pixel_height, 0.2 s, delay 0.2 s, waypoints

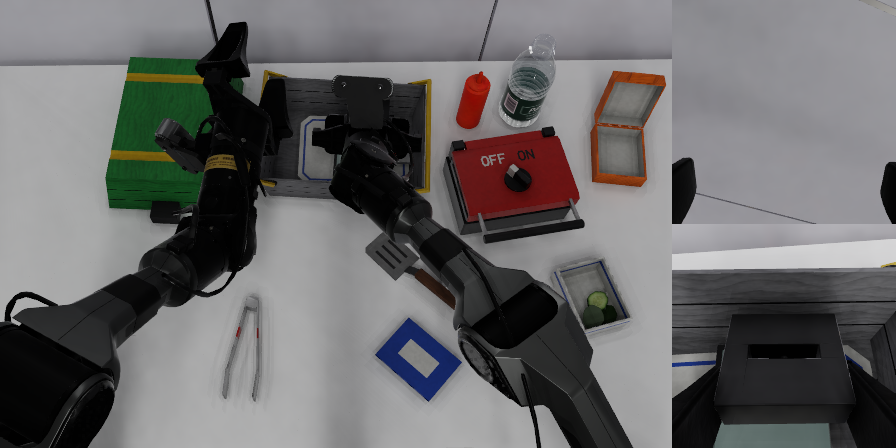R 45 871 566, 6 65 76, 100 0 -7, 60. L -90 656 509, 14 -3 99, -33 -95 2, 95. Camera 924, 0 90 43, 100 0 0

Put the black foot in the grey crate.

R367126048501499500489 L255062268500500500501
